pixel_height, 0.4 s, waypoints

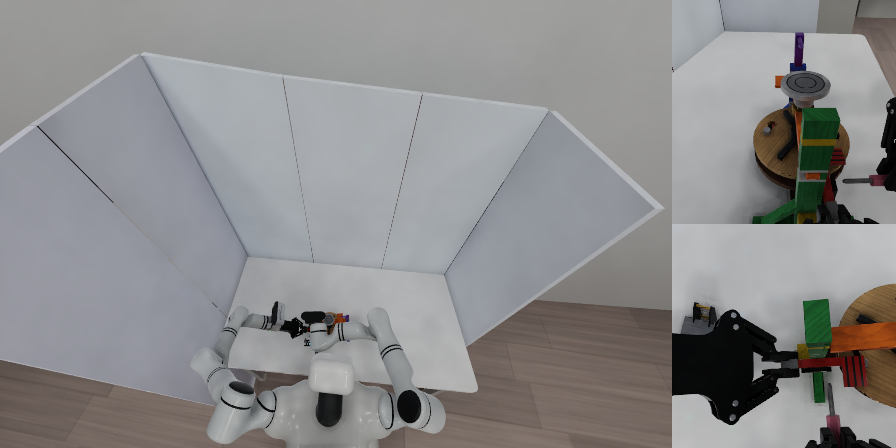R -124 1243 314, -15 98 15, 99 14 4, 11. L -171 1245 380, 76 64 5, 6 -1 -100, 9. Camera 1334, -1 77 63, 100 2 0

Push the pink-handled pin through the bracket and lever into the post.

R312343096500500499489 L305330089500500500491
